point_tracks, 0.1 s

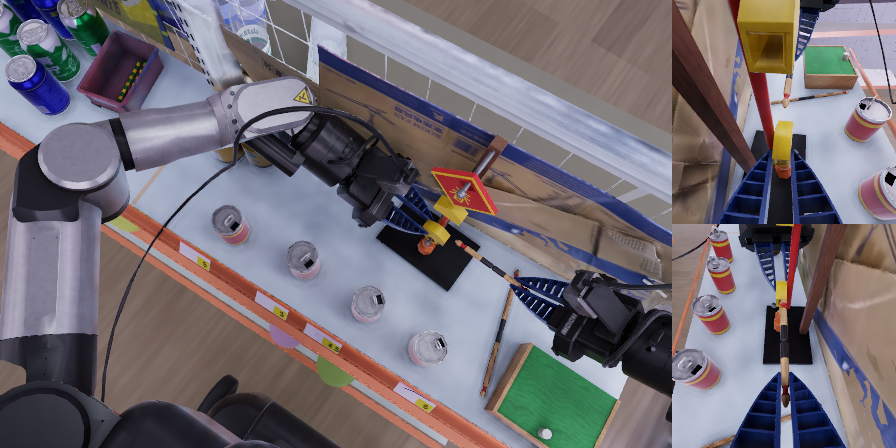R 271 93 708, -60 -31 74, 62 -77 17, 8. L 134 0 755, 76 58 29, -52 82 -25, 16. Camera 843, 0 -29 -96
0: (604.2, 326.2, 0.620)
1: (516.3, 295.1, 0.706)
2: (526.7, 280.1, 0.711)
10: (364.9, 177.2, 0.720)
11: (416.9, 233.4, 0.751)
12: (428.0, 214.3, 0.760)

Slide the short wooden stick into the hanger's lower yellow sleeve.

0: (596.1, 325.8, 0.639)
1: (511.3, 296.1, 0.725)
2: (518.4, 285.6, 0.729)
10: (364.9, 177.2, 0.720)
11: (418.2, 231.2, 0.752)
12: (426.7, 216.6, 0.759)
